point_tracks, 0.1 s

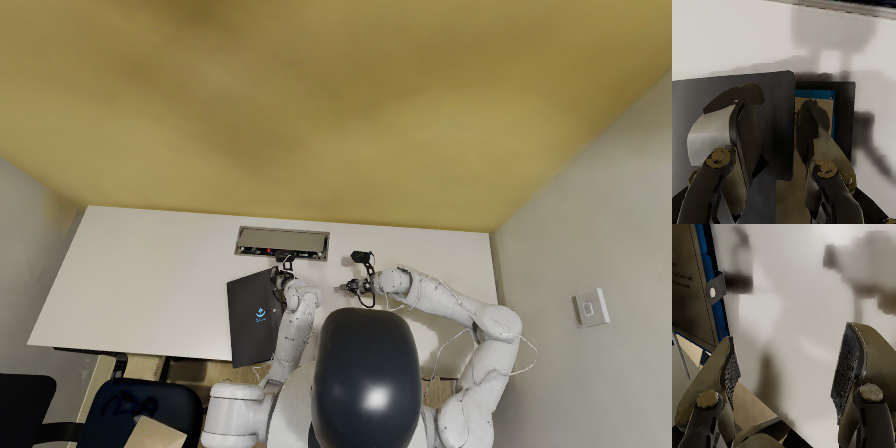R 45 238 1262, -63 21 74, 77 13 62, 59. L -229 192 1313, -50 -22 84, 86 1 51, 19. Camera 1362, 0 -43 -90
0: (370.7, 285.1, 1.173)
1: (339.8, 287.5, 1.238)
2: (355.7, 287.8, 1.287)
10: (289.2, 284.6, 1.213)
11: (282.0, 272.9, 1.323)
12: (272.6, 273.6, 1.303)

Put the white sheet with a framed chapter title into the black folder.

0: (373.4, 284.7, 1.173)
1: (342.4, 286.7, 1.238)
2: (358.3, 287.1, 1.287)
10: (293.4, 285.6, 1.232)
11: (284.1, 274.0, 1.339)
12: (275.8, 274.4, 1.319)
